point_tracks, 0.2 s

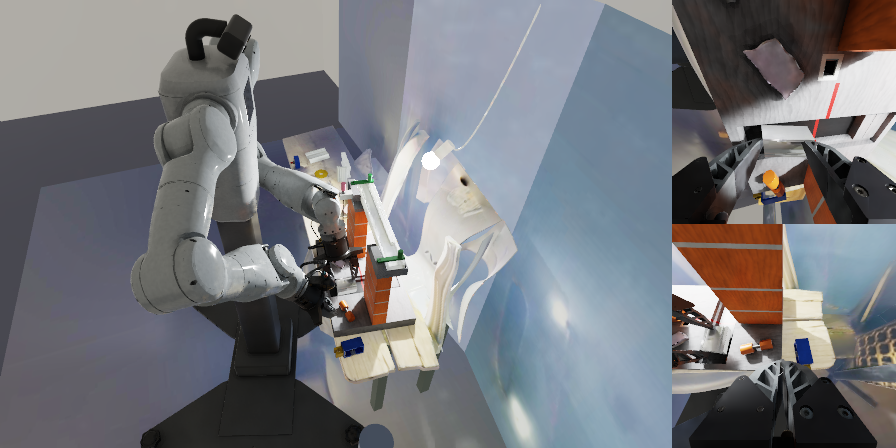R -11 235 1107, 57 52 64, 18 67 -72, 0. L 25 176 1286, 21 89 40, 97 -24 2, 48. Camera 1058, 0 -73 -69
0: (303.7, 294.3, 1.030)
1: (331.1, 310.1, 1.114)
2: (332.4, 316.4, 1.100)
10: (336.0, 247.6, 1.237)
11: (354.9, 278.9, 1.286)
12: (333.4, 284.3, 1.285)

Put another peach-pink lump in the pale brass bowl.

0: (303.7, 294.3, 1.030)
1: (331.2, 310.2, 1.114)
2: (332.5, 316.5, 1.099)
10: (336.9, 248.6, 1.243)
11: (348.2, 282.1, 1.290)
12: (340.5, 283.9, 1.289)
